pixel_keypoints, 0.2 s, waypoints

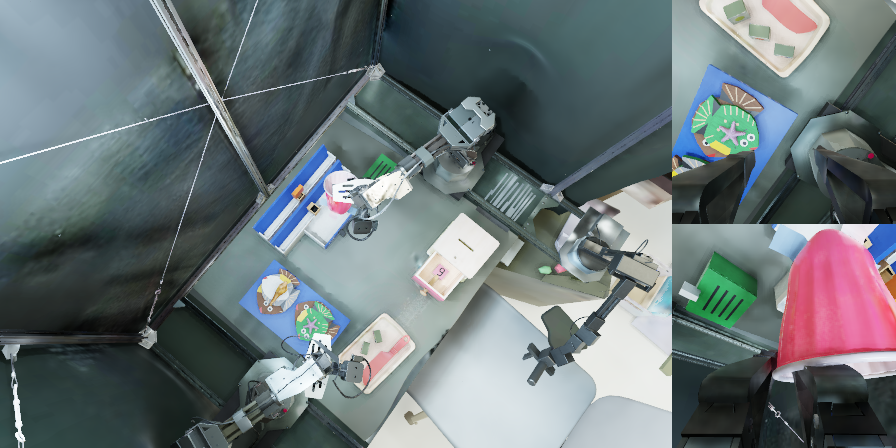R 55 -114 1313, -11 -21 97, -99 3 -11, 7. L -51 365 1229, 1 23 97, -13 97 -22, 52. Camera 1511, -1 -22 -97

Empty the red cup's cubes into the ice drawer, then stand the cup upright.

R523465492518460494512460494 L479709500479727499483682501
